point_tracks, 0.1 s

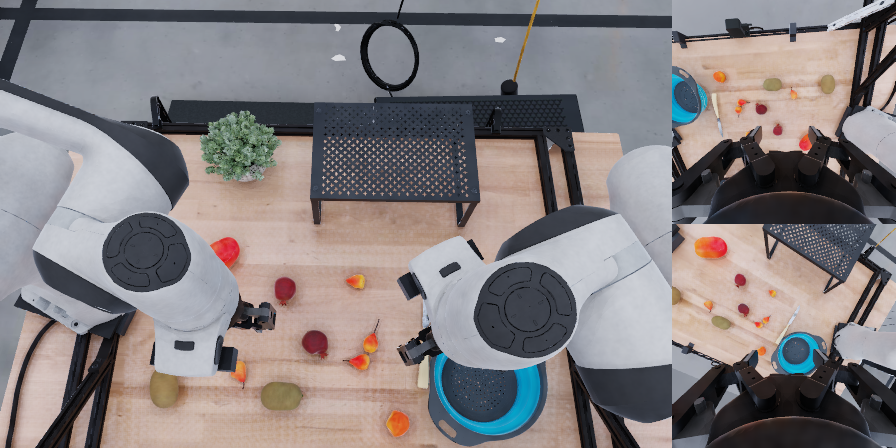R 146 140 707, 3 24 97, 89 -46 9, 85. L -148 139 759, 4 35 93, -100 -5 6, 73. Camera 1027, -1 -39 -92
0: (466.3, 325.3, 0.591)
1: (412.5, 349.4, 0.703)
2: (481.8, 311.5, 0.712)
10: (209.2, 304.3, 0.647)
11: (198.7, 320.3, 0.762)
12: (263.8, 324.6, 0.756)

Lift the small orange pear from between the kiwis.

0: (449.7, 351.9, 0.590)
1: (404.8, 362.3, 0.709)
2: (470.0, 316.2, 0.708)
10: (212.8, 322.3, 0.684)
11: (201.2, 339.3, 0.795)
12: (260.9, 333.2, 0.797)
